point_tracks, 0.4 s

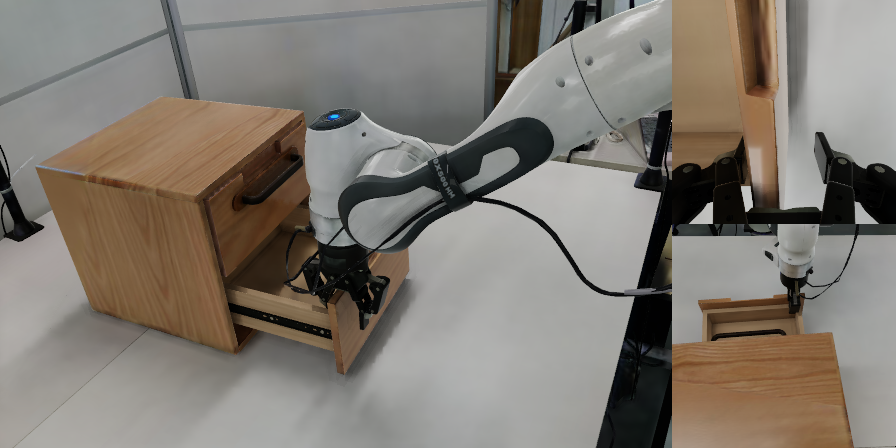R 18 149 978, 6 83 55, 88 22 -42, 55. Camera 765, -9 -84 -53
0: (343.8, 257.0, 0.912)
1: (326.9, 310.7, 0.994)
2: (368.8, 323.9, 0.962)

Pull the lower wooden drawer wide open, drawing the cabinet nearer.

0: (338.1, 266.4, 0.894)
1: (322.3, 319.8, 0.977)
2: (363.7, 334.6, 0.943)
